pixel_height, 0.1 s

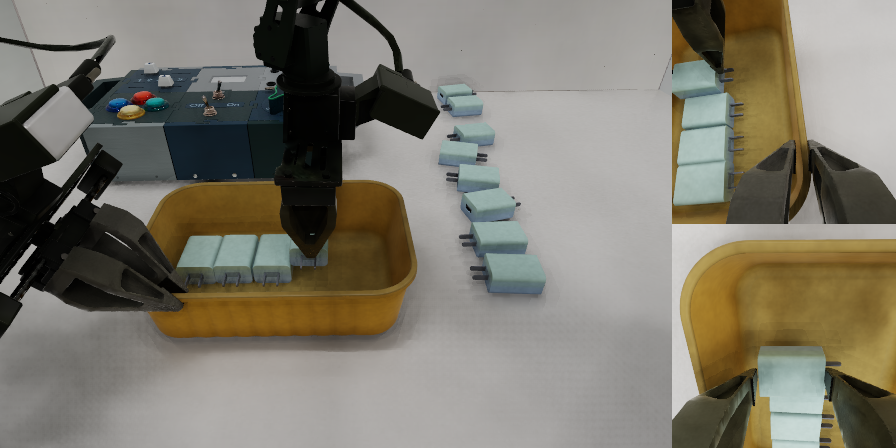R -28 260 348, -3 100 3, 0 3 -100, 47. L -131 252 246, 73 69 2, -10 13 -99, 7. Camera 310, -1 60 80, 100 2 0

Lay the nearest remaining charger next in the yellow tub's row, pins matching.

R319242034498499497490 L169298058500500500493
